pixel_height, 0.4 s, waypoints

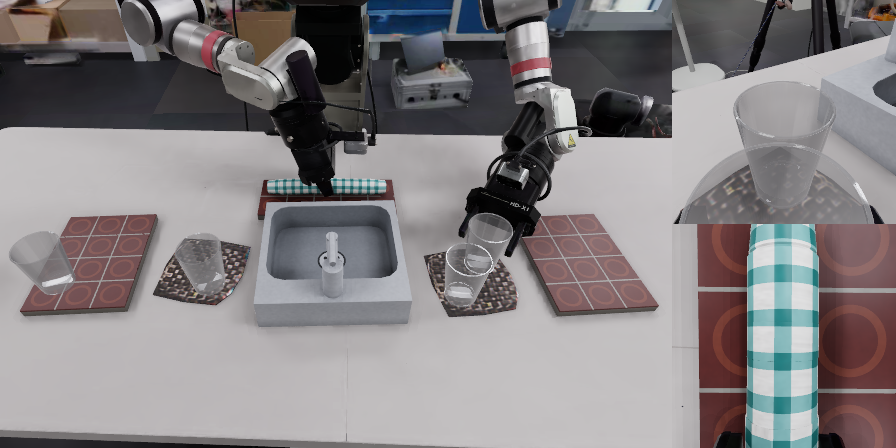R -19 561 695, 30 95 0, -1 0 -100, 32. L 251 531 513, -54 26 -80, -83 0 56, 66. Camera 600, 0 69 72, 100 0 0

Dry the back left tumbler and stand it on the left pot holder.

R327186035500499500530 L487241066500499501522
